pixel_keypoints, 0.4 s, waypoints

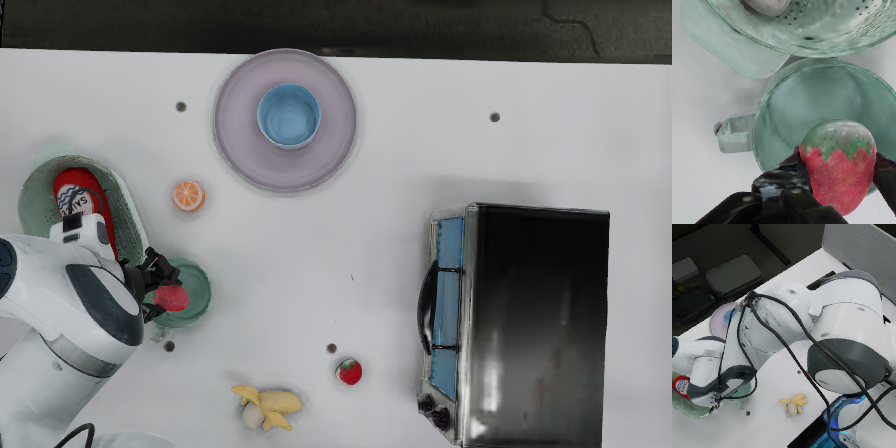R -276 117 926, 15 15 98, 51 -86 6, 40. Camera 1061, 3 -5 -100

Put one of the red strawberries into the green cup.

R306605531337615528344600526
